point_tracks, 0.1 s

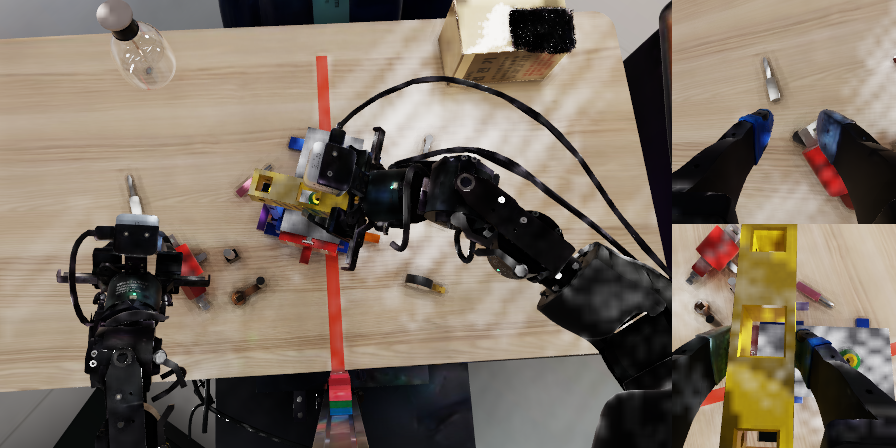R -31 -32 580, -74 -2 67, 23 -95 22, 34. L -253 15 622, -22 -60 77, 94 7 32, 30. Camera 750, 1 -22 -98
0: (391.0, 196.4, 0.499)
1: (305.8, 218.8, 0.574)
2: (316.3, 177.8, 0.586)
10: (134.3, 301.0, 0.530)
11: (164.5, 236.6, 0.630)
12: (124.1, 234.3, 0.614)

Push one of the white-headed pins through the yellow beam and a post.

0: (390.8, 196.0, 0.498)
1: (308.8, 204.7, 0.576)
2: (312.8, 189.5, 0.581)
10: (124.2, 279.3, 0.543)
11: (156.5, 225.4, 0.649)
12: (117.7, 226.5, 0.637)
